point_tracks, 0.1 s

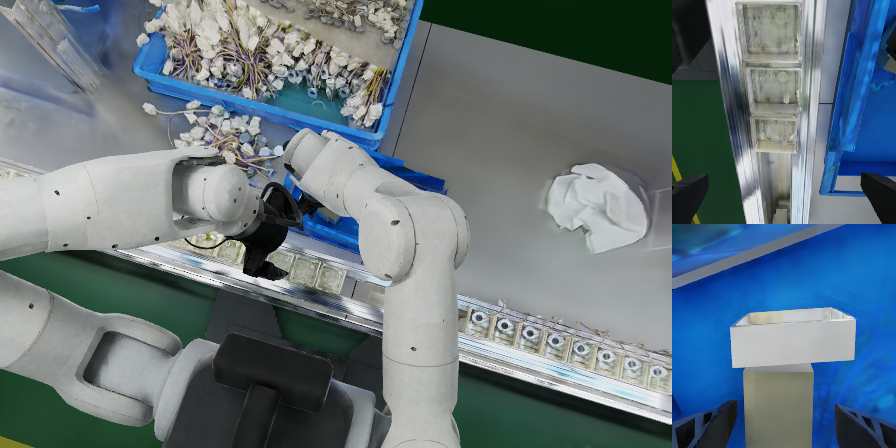R -30 -47 1108, -1 25 97, 63 -75 20, 48. L -75 44 858, 38 34 86, 30 -92 24, 79. Camera 1114, 1 -25 -97
0: (321.6, 185.8, 0.991)
1: (312.9, 214.6, 1.101)
2: (332.1, 191.9, 1.115)
10: (257.3, 226.1, 0.755)
11: (302.1, 223.0, 0.870)
12: (283.8, 276.7, 0.847)

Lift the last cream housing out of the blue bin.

0: (322.5, 188.8, 1.006)
1: (314.6, 216.3, 1.116)
2: (332.5, 195.2, 1.129)
10: (257.3, 226.1, 0.755)
11: (302.0, 223.0, 0.870)
12: (283.8, 276.7, 0.847)
